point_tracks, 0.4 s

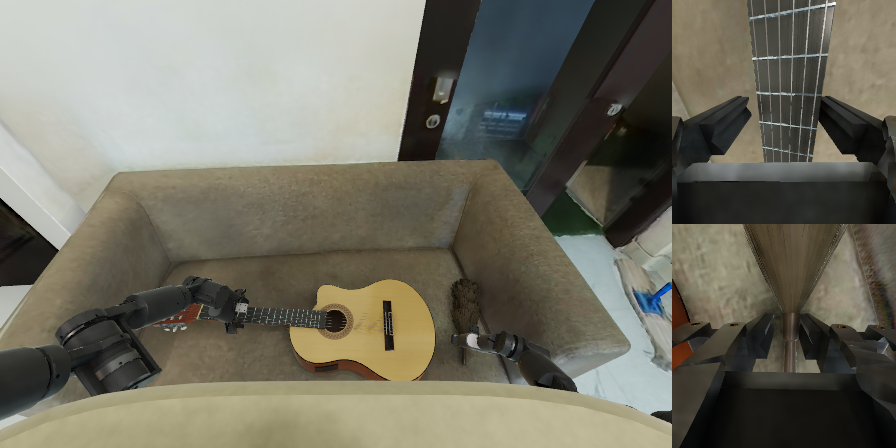R 450 423 1031, 10 38 92, 96 20 -19, 27. L -329 320 1032, 11 47 87, -6 88 -47, 70. Base. Camera 1062, 0 -69 -73
0: (474.4, 343.3, 0.921)
1: (456.1, 341.6, 1.035)
2: (470.0, 345.2, 1.027)
10: (228.8, 306.6, 0.927)
11: (240.5, 327.6, 1.010)
12: (246.0, 301.4, 1.053)
base: (0.000, 0.000, 0.000)

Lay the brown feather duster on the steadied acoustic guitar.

0: (474.7, 343.0, 0.921)
1: (460.2, 342.1, 1.033)
2: (466.4, 343.7, 1.029)
10: (229.4, 306.9, 0.927)
11: (242.0, 324.1, 1.016)
12: (245.9, 305.3, 1.047)
